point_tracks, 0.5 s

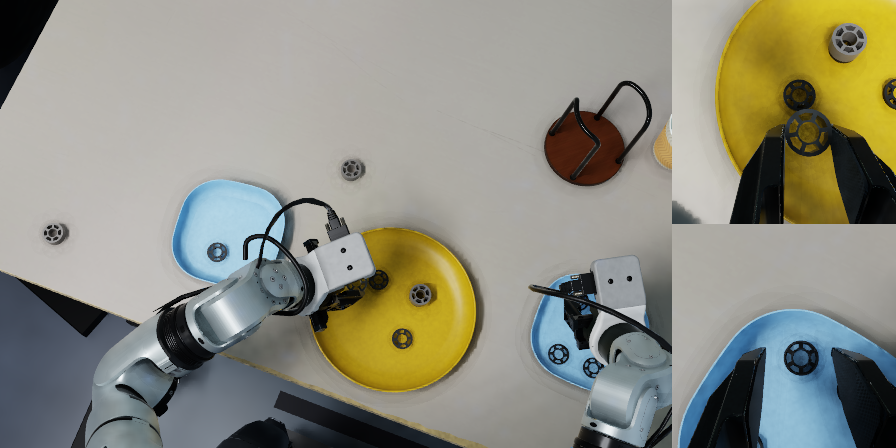R 295 89 990, -9 -37 92, 99 -13 4, 37. L 20 70 992, 60 2 80, 34 90 -28, 25. Camera 1017, 0 -29 -96
0: (626.9, 350.7, 0.880)
1: (561.8, 302.2, 0.989)
2: (608.5, 295.6, 0.992)
10: (287.9, 286.8, 0.896)
11: (359.9, 300.7, 0.986)
12: (346.6, 265.8, 0.998)

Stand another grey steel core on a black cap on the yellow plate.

0: (622.3, 353.5, 0.899)
1: (558.4, 305.6, 1.009)
2: (605.2, 299.0, 1.011)
10: (312.6, 280.9, 0.914)
11: (379.5, 290.8, 1.005)
12: (369.6, 265.0, 1.014)
